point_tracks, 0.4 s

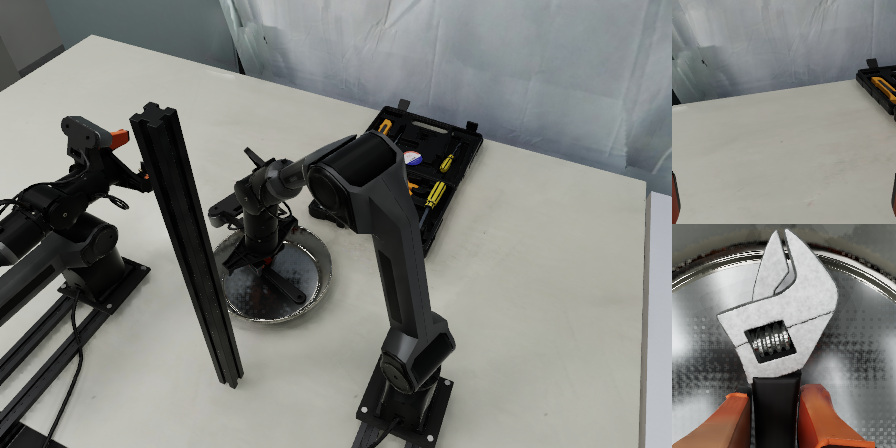R -142 77 967, -11 60 79, 69 -53 50, 22. L -344 -134 909, 51 -49 71, 84 45 -30, 100. Camera 797, 2 -67 -74
0: (260.9, 227.0, 0.872)
1: (252.9, 270.7, 0.957)
2: (269.5, 258.2, 0.977)
10: (86.3, 177.9, 0.825)
11: (168.8, 163.2, 0.891)
12: (120.0, 136.0, 0.927)

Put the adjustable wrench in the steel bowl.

0: (262.1, 229.3, 0.876)
1: (259.0, 270.5, 0.965)
2: (267.0, 264.5, 0.975)
